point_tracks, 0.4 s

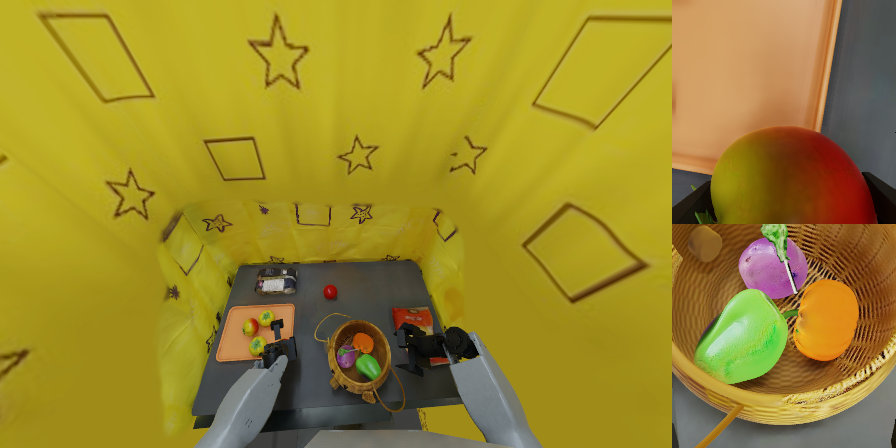R 207 418 666, -61 48 63, 14 -72 68, 89. L -203 479 778, -10 36 93, 97 -17 17, 59. Base. Camera 985, 0 -69 -73
0: (431.0, 346.1, 0.591)
1: (399.5, 369.4, 0.629)
2: (397.1, 331.9, 0.703)
10: (278.6, 354.7, 0.667)
11: (293.9, 344.4, 0.785)
12: (273.2, 350.1, 0.771)
base: (0.000, 0.000, 0.000)

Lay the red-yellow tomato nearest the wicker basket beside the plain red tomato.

0: (431.0, 346.1, 0.591)
1: (399.5, 369.6, 0.629)
2: (397.1, 331.7, 0.704)
10: (289.4, 341.2, 0.637)
11: (299.6, 334.9, 0.751)
12: (289.2, 336.2, 0.747)
